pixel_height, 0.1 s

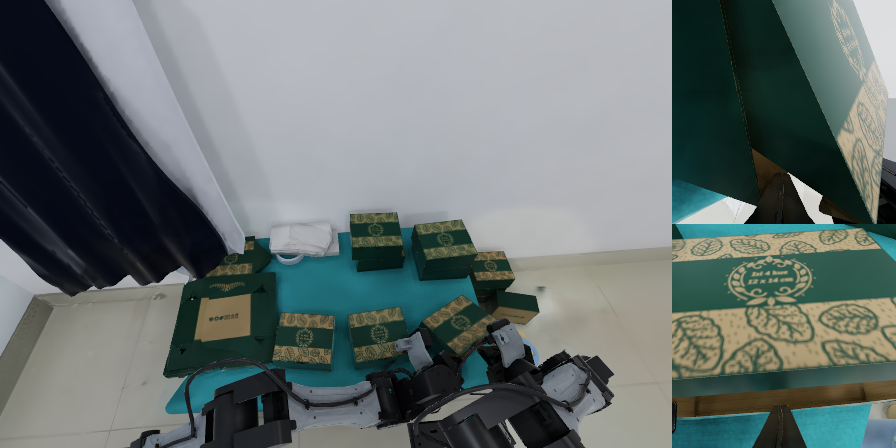R 311 759 226, -33 69 64, 89 1 46, 0. L 250 764 205, 74 45 50, 44 -89 15, 0. Camera 833, -2 78 62, 100 3 0

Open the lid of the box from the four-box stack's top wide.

R481346086500502502500 L455363060500498502500
